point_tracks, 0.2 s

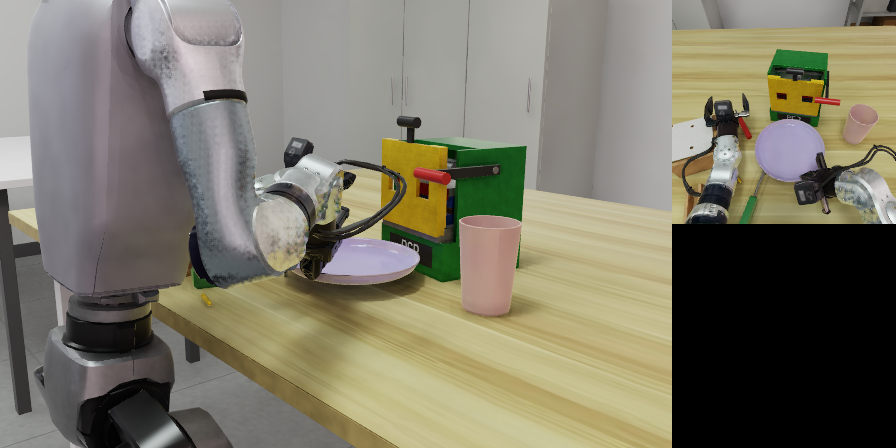R -30 62 860, -5 62 78, -44 69 -57, 5. L -9 -86 1122, 64 -29 72, -77 -21 60, 84. Camera 291, 0 -97 -22
0: (315.2, 213.5, 0.766)
1: (317.7, 264.5, 0.868)
2: (308.7, 278.8, 0.853)
10: (281.7, 191.0, 1.037)
11: (307.8, 168.4, 1.154)
12: (354.9, 178.3, 1.091)

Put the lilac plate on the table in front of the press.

0: (315.5, 217.7, 0.770)
1: (317.4, 267.7, 0.872)
2: (310.6, 279.2, 0.860)
